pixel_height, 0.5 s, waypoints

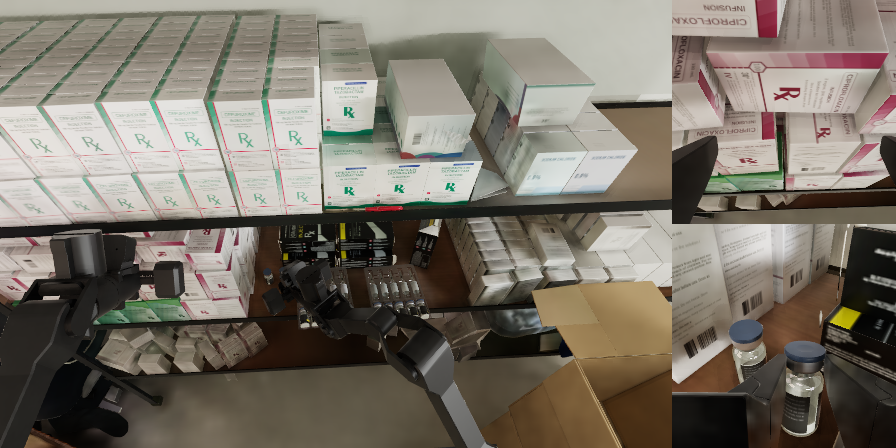R -135 798 516, -58 35 74, 79 1 61, 17. L -361 564 375, -2 65 76, 100 1 2, 86. Camera 853, 0 75 66, 100 0 0

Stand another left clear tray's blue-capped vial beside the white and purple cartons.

R285273050503499500486 L148269289
